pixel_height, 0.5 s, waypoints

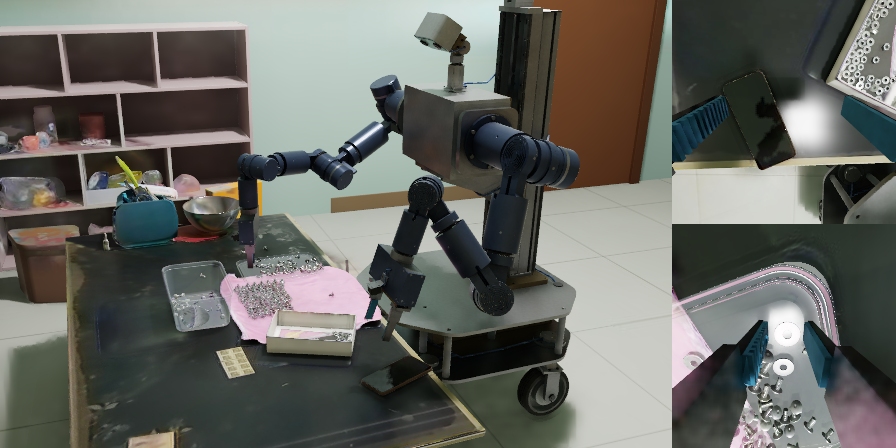R -258 836 1957, 0 100 -1, 0 1 100, 29. L 93 736 1373, -29 95 -7, -33 -3 94, 91. Camera 848, 0 34 94, 100 0 0

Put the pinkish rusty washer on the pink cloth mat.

R250261012500500501483 L378324112
